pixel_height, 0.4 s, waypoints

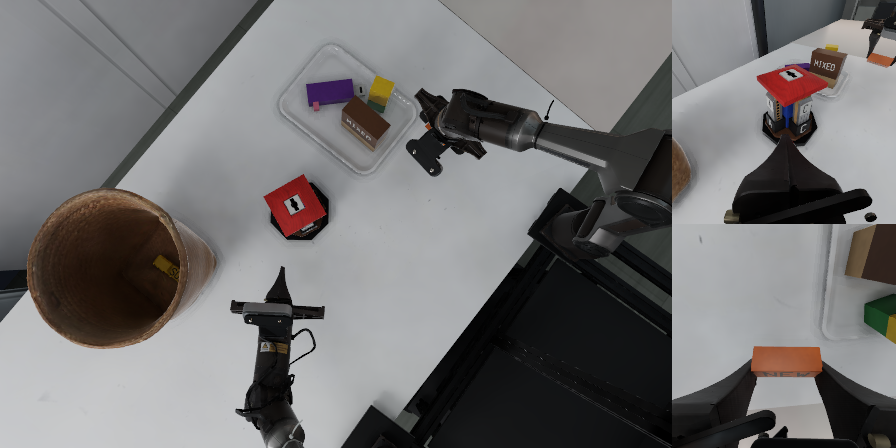R 216 846 253, 12 97 21, -71 -6 70, 60. L -99 813 -33, 5 41 91, 100 4 -7, 0. Camera 938, 0 100 7, 100 0 0

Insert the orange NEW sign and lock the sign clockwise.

R423144123482503522459 L274258139503521498500
